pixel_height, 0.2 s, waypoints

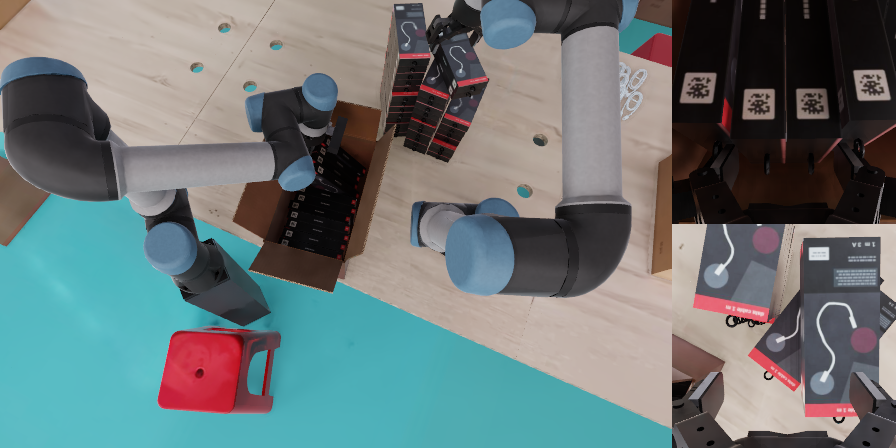R 256 687 678, -5 98 18, 97 1 22, 85. L -91 957 562, -19 98 5, -26 0 -96, 65. Camera 1122, -1 94 35, 100 1 0

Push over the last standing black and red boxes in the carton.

R453045436500500500500 L305157146501500505501
